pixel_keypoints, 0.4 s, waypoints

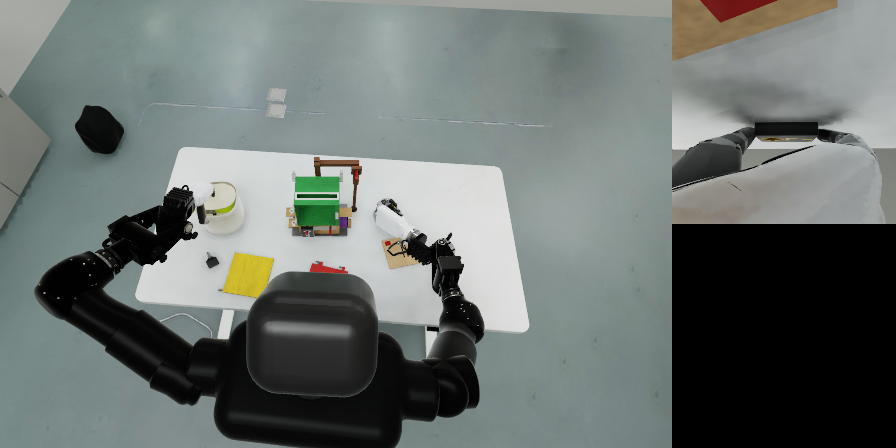R 178 -47 1299, 14 -37 92, -99 -15 9, 53, tips -26 125 204, -31 191 213, -39 127 163, -60 130 156, -82 134 150. L -361 -40 1101, 12 50 86, 4 -87 50, 78, tips 27 98 188, 25 206 194, 37 127 148, 58 132 141, 79 136 135. Camera 1099, -1 -47 -88

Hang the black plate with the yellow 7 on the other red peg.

R548500476558478475542477477r500500500 L355441500378456502371502497t500502500i501498501
